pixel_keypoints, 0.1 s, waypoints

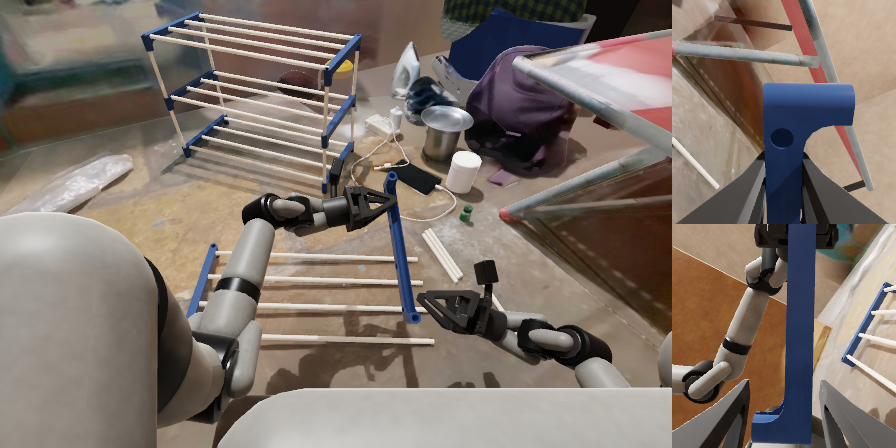R 166 134 602, -92 -38 5, -7 30 95, 44. L 107 -44 668, 97 -19 14, 7 -31 -95, 20. Base. Camera 747, 1 -69 -72

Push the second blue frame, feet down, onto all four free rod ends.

R672660499618618494603622503 L502481480564478481562480456 B500500500
